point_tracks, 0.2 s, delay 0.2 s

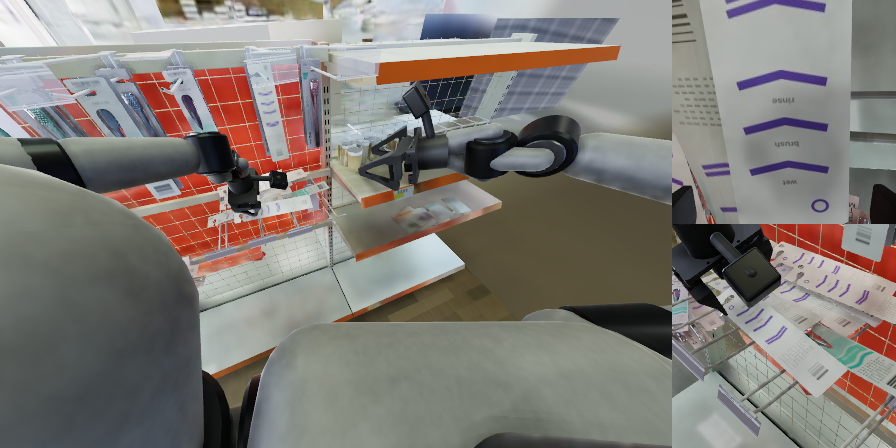R 70 -129 402, -88 -4 47, 38 -67 64, 89. L -236 -57 570, -7 44 90, 22 88 -41, 61. Base. Camera 1222, 0 -69 -72
0: (438.2, 152.1, 0.345)
1: (363.3, 173.5, 0.367)
2: (377.7, 148.2, 0.437)
10: (237.5, 176.8, 0.463)
11: (253.7, 216.5, 0.553)
12: (252.4, 192.4, 0.587)
base: (0.000, 0.000, 0.000)

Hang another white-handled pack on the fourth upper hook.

10: (241.9, 177.2, 0.471)
11: (258.9, 216.6, 0.561)
12: (256.4, 192.9, 0.596)
base: (0.000, 0.000, 0.001)
